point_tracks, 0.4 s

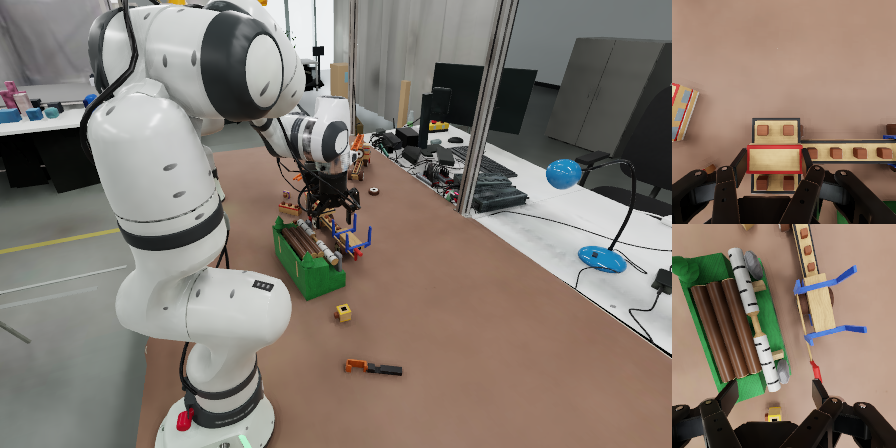R -8 3 962, 0 85 53, 96 -14 22, 87. L -58 -79 1288, 22 75 62, 47 48 -74, 63. Camera 716, 0 -85 -53
0: (332.9, 187.1, 0.899)
1: (315.1, 227.6, 0.950)
2: (351.1, 222.3, 0.974)
10: (312.8, 177.4, 1.213)
11: (325.8, 208.3, 1.257)
12: (316.5, 199.0, 1.319)

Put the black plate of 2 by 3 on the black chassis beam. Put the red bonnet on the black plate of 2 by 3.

0: (333.0, 187.0, 0.899)
1: (315.1, 227.6, 0.950)
2: (351.1, 222.3, 0.974)
10: (312.3, 182.2, 1.222)
11: (322.1, 210.0, 1.285)
12: (317.4, 204.8, 1.315)
